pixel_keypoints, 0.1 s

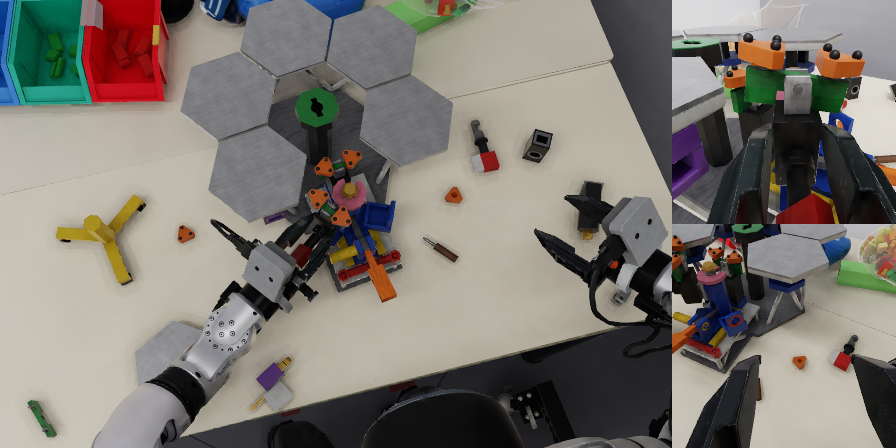R 250 -6 762, -67 -50 55, 70 -68 22, 52. L -19 4 840, 62 -75 24, 78 59 -18, 26. Camera 929, 0 -31 -95

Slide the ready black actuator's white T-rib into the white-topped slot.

R820579500702523501740462499 L423619509492516512479501506
